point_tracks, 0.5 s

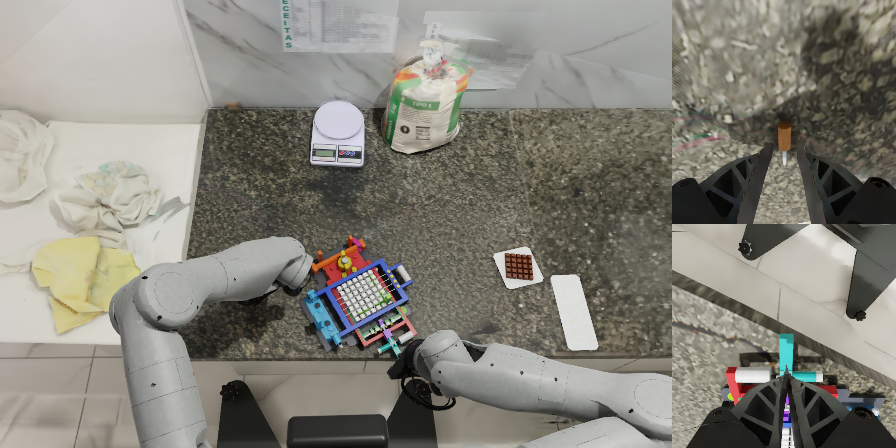R 158 298 1159, -17 19 97, -87 44 -24, 2. L -194 153 1275, -35 29 89, -42 80 -43, 25. Camera 1236, 2 -47 -88
0: (423.8, 359.3, 1.043)
1: (410.0, 353.3, 1.162)
2: (401.8, 358.2, 1.157)
10: (269.4, 275.8, 1.168)
11: (253.7, 293.1, 1.265)
12: (262.3, 277.8, 1.284)

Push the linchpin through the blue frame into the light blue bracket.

0: (423.8, 359.4, 1.043)
1: (410.1, 353.3, 1.162)
2: (401.7, 358.4, 1.157)
10: (268.2, 279.2, 1.188)
11: (254.8, 291.8, 1.290)
12: (258.7, 285.0, 1.299)
